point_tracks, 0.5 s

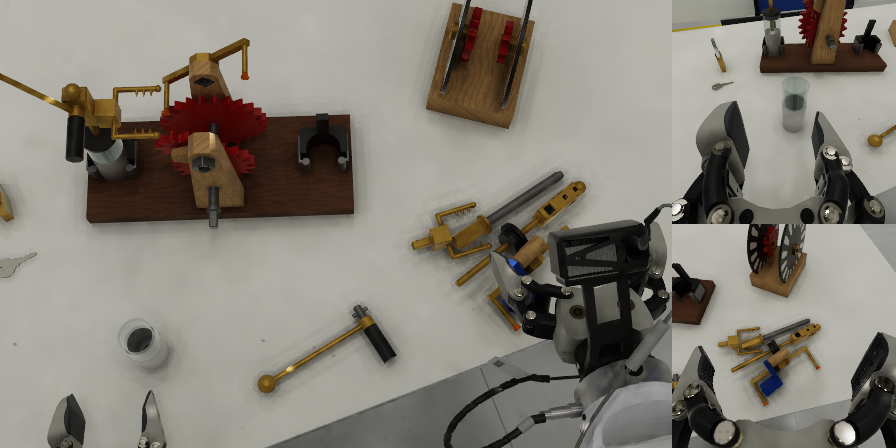R 201 13 827, -14 -76 63, 99 -16 2, 126. L -196 157 831, -6 -90 42, 100 -4 4, 62. Camera 925, 0 -31 -95
0: (611.8, 356.3, 0.751)
1: (484.7, 252.2, 0.825)
2: (649.9, 225.5, 0.829)
10: (105.2, 548.5, 0.780)
11: (159.2, 401.9, 0.832)
12: (64.1, 406.7, 0.829)

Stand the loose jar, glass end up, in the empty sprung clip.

0: (598.9, 376.2, 0.748)
1: (473.2, 271.1, 0.824)
2: (638.3, 248.0, 0.830)
10: (123.1, 548.8, 0.790)
11: (176.5, 404.7, 0.844)
12: (83.8, 409.0, 0.842)
